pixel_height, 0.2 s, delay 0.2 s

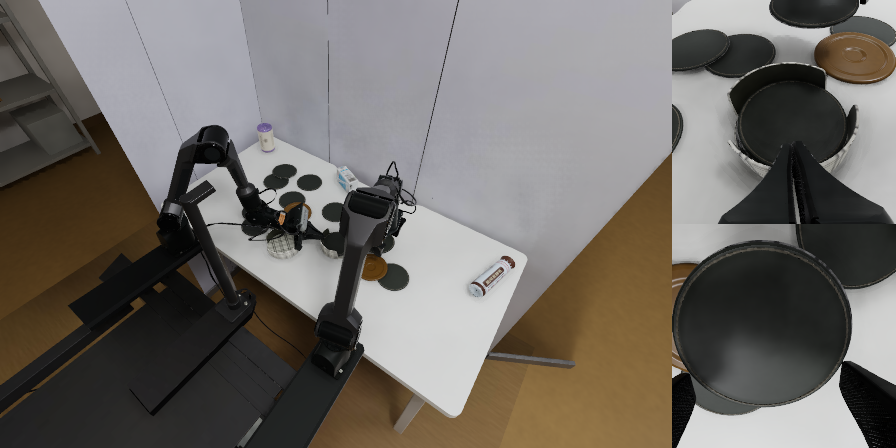R 161 811 656, 7 99 -8, 61 2 79, 96. L -51 842 709, 87 50 -2, -2 0 -100, 0. Camera 890, 0 74 67, 100 0 0

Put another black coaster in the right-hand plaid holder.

R368239084497499492485
